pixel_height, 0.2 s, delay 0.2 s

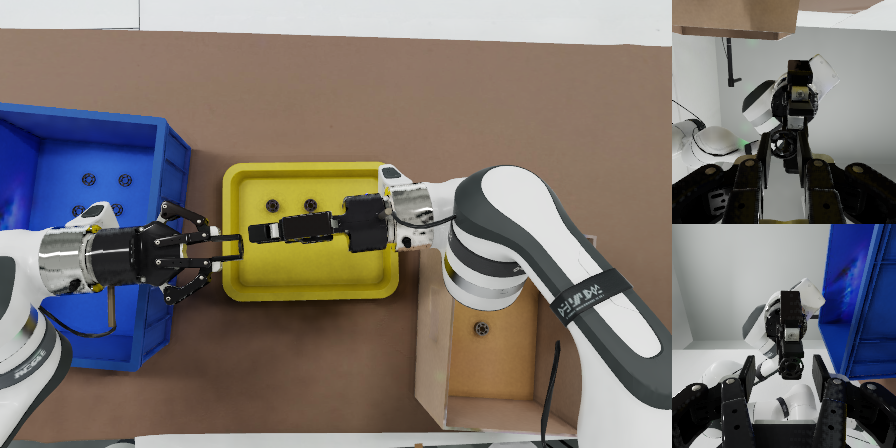R -77 563 30, -99 0 -11, 0 100 -1, 55. L -113 572 14, 100 3 8, -8 4 100, 23. Camera 862, 4 100 8, 100 -4 0

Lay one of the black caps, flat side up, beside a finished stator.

R259235299500500500499 L243237298504496496477
